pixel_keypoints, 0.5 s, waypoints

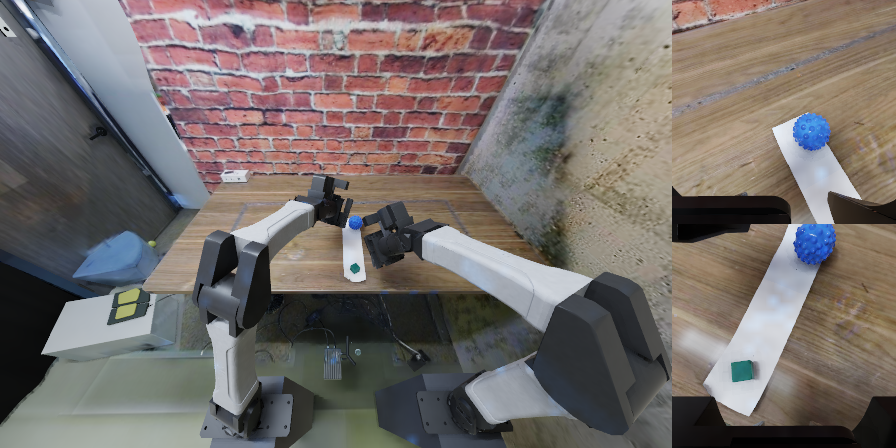R 145 127 615, -20 25 95, 92 -30 27, 41. L -2 -15 709, 35 -7 93, 90 31 -31, 74. Camera 624, -1 -70 -72

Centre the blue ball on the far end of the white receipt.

R573541452542549464561539465 L479495437505497449482487448
